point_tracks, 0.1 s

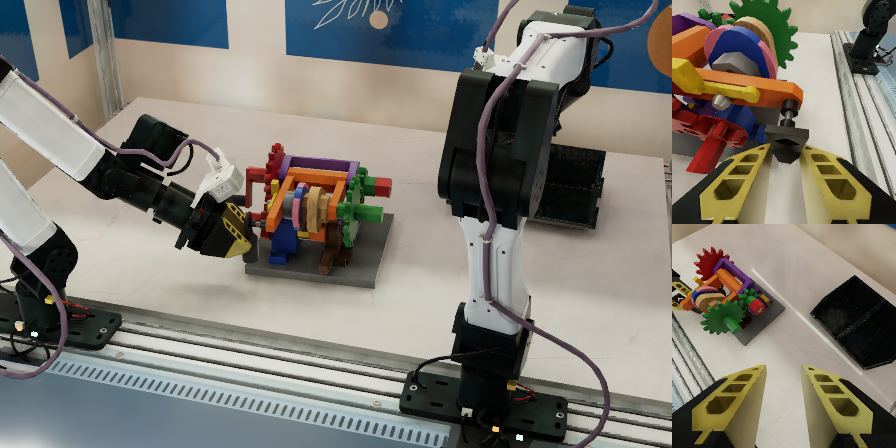R 207 -108 1187, -36 35 86, 84 -27 46, 33. L -132 24 1264, 87 45 21, -6 51 -86, 25. Camera 756, 0 -85 -52
0: (536.9, 103.6, 1.084)
1: (472.5, 149.2, 1.175)
2: (502.2, 140.1, 1.200)
10: (170.1, 202.7, 1.239)
11: (242.8, 248.5, 1.244)
12: (247.3, 232.5, 1.283)

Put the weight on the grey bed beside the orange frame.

0: (537.0, 103.4, 1.084)
1: (472.3, 149.1, 1.175)
2: (502.3, 139.9, 1.200)
10: (170.7, 202.2, 1.239)
11: (244.9, 243.0, 1.255)
12: (246.9, 235.7, 1.272)
